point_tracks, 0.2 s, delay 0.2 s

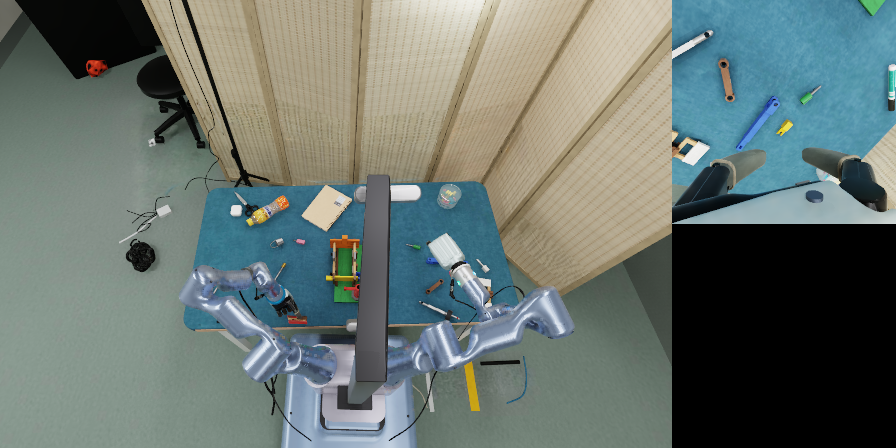R 357 104 1239, 5 18 98, -56 -81 18, 30, tips -6 70 133, -4 123 141, -12 86 85, -30 86 81, -49 91 78. L -136 349 1314, 64 76 8, -20 7 98, 25, tips -8 71 134, -6 121 141, 5 86 85, 23 87 81, 41 93 78. Camera 1403, -1 -49 -87
0: (445.2, 249.5, 1.121)
1: (440.9, 259.0, 1.235)
2: (432.3, 247.4, 1.243)
3: (-0.006, 0.070, 0.133)
4: (-0.004, 0.123, 0.141)
5: (-0.012, 0.086, 0.085)
6: (-0.030, 0.086, 0.081)
7: (-0.049, 0.091, 0.078)
10: (279.0, 292.9, 1.305)
11: (299.2, 315.6, 1.336)
12: (300.4, 317.9, 1.292)
13: (-0.008, 0.071, 0.134)
14: (-0.006, 0.121, 0.141)
15: (0.005, 0.086, 0.085)
16: (0.023, 0.087, 0.081)
17: (0.041, 0.093, 0.078)

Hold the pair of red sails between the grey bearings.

0: (445.2, 249.6, 1.121)
1: (441.1, 259.4, 1.234)
2: (432.0, 247.0, 1.244)
3: (-0.006, 0.071, 0.133)
10: (273.5, 282.8, 1.313)
11: (298.1, 301.1, 1.342)
12: (298.1, 302.8, 1.322)
14: (-0.006, 0.120, 0.141)
